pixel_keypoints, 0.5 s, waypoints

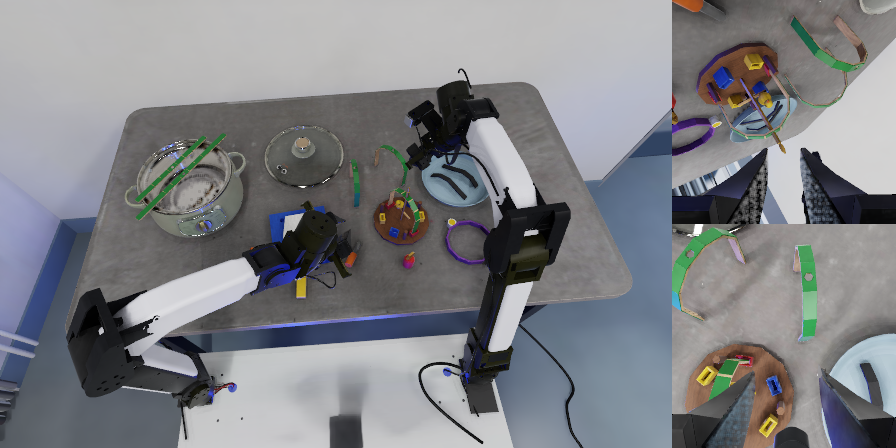R 196 -159 904, -27 15 95, 77 -56 31, 38. L 18 7 800, 47 -30 83, -47 -88 -5, 20. Camera 891, -2 -50 -87

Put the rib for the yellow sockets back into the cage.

R601379585566411572583391574 L480535500505494500512515500
